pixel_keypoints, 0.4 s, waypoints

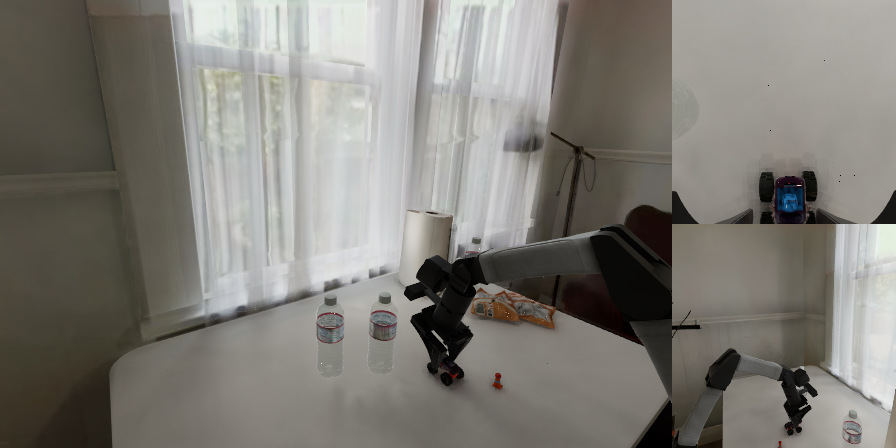R 252 316 753, -18 83 53, 85 -14 51, 55. Camera 551, 1 -96 -28

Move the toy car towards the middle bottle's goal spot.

R629652500597714496621695502
